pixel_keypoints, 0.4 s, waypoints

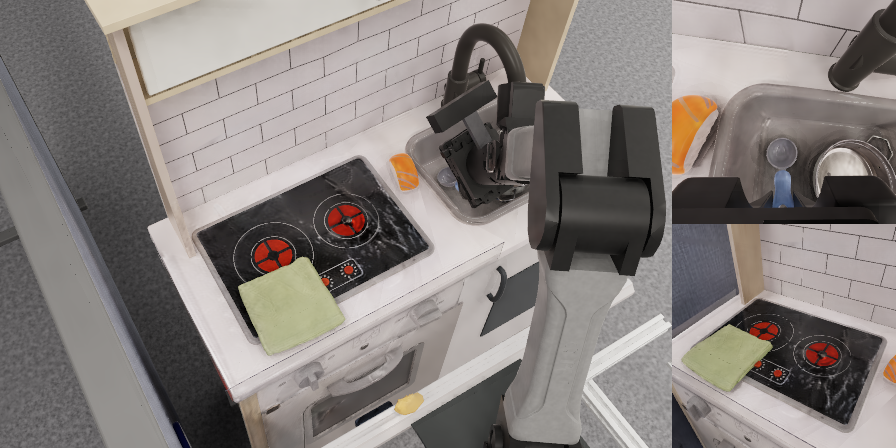R 199 -49 1058, -27 -5 96, 82 -53 20, 19. Camera 893, 0 -55 -83

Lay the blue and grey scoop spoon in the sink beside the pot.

R674444500628446501639436498
